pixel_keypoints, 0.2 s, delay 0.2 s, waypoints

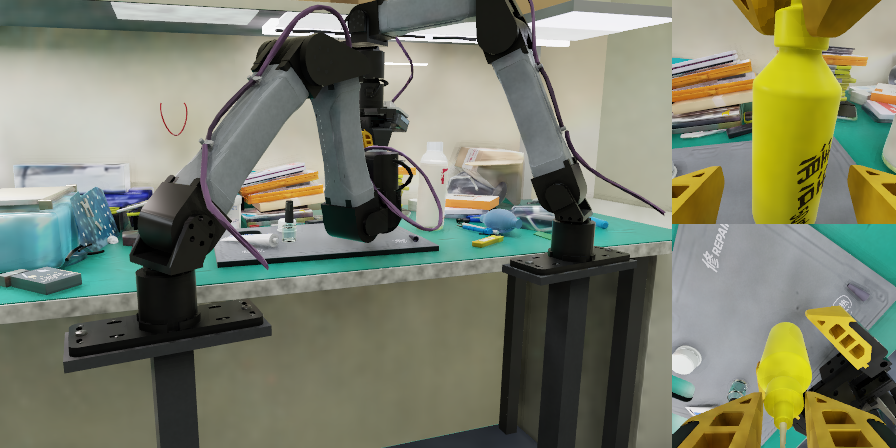R 60 -133 1022, -1 98 20, 73 14 -67, 19. L 56 -51 1028, -11 -21 97, 99 -3 10, 67. Camera 238, -1 -98 -19

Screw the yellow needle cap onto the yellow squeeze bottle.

R524309515518403510529404518 L537477448547460455503461454
